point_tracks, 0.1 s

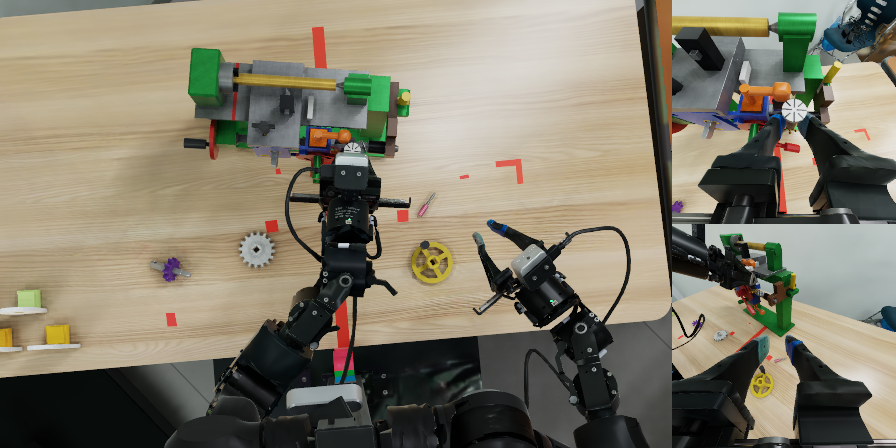R 208 9 1250, -61 -72 32, 78 -63 7, 19. L 23 -100 1259, 5 -81 59, 100 6 -1, 15. Camera 1470, 0 -8 -100
0: (542.6, 294.1, 1.211)
1: (473.5, 238.8, 1.248)
2: (494.6, 221.6, 1.251)
10: (348.5, 222.2, 1.189)
11: (364.2, 154.4, 1.259)
12: (339.8, 153.0, 1.259)

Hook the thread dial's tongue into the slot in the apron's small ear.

0: (542.6, 294.2, 1.211)
1: (473.4, 238.9, 1.249)
2: (494.9, 221.4, 1.251)
10: (348.2, 223.2, 1.193)
11: (358.4, 155.3, 1.263)
12: (344.4, 154.6, 1.263)
